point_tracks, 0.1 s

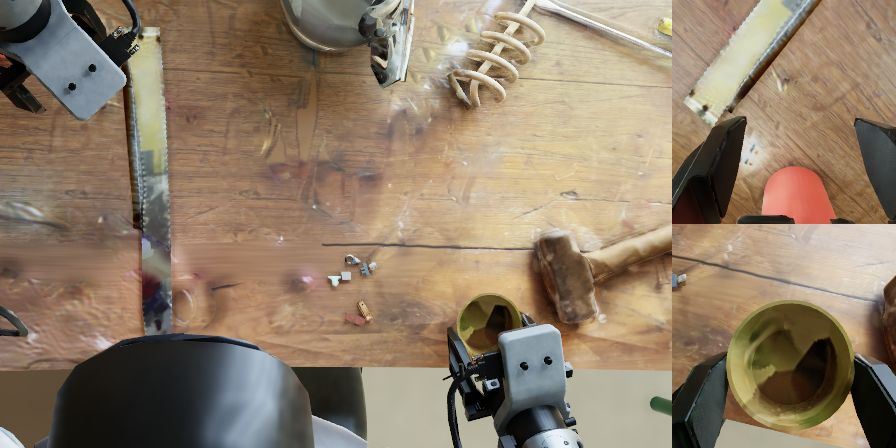R 141 99 829, -23 -65 72, 97 -19 14, 60. L -230 -125 766, 6 30 95, -71 68 -18, 64. Camera 853, 15 -5 -99
0: (539.5, 437.5, 0.743)
1: (446.8, 339.4, 0.824)
2: (529.0, 321.7, 0.835)
10: (11.4, 2.8, 0.652)
11: (30.0, 110.5, 0.759)
12: (104.2, 46.4, 0.774)

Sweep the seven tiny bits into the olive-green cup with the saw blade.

0: (530.3, 459.3, 0.741)
1: (444.2, 357.8, 0.822)
2: (511.6, 342.7, 0.833)
10: (34.4, -0.8, 0.652)
11: (39.7, 96.7, 0.761)
12: (119.2, 41.5, 0.774)
